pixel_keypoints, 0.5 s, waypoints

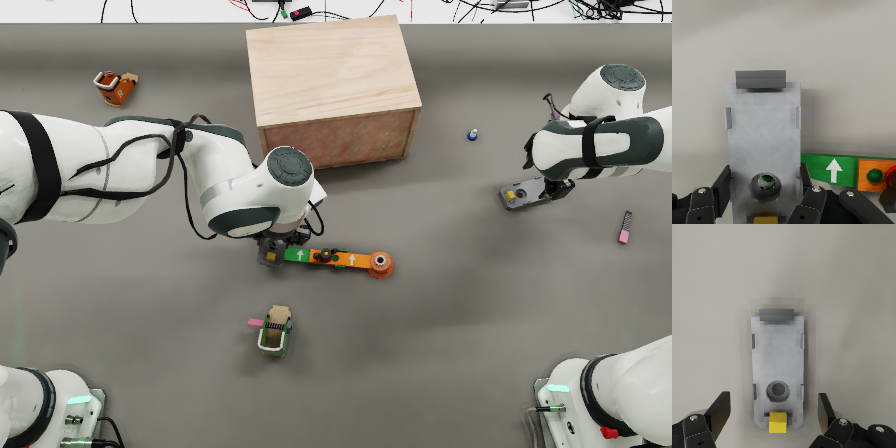R 451 -96 1097, -2 40 92, 29 88 -38, 76. L -136 39 1044, -19 36 91, 98 16 14, 57. Camera 1028, 2 -40 -92

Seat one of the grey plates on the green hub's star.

R721395500687409501708466499 L442497492446530490429526495
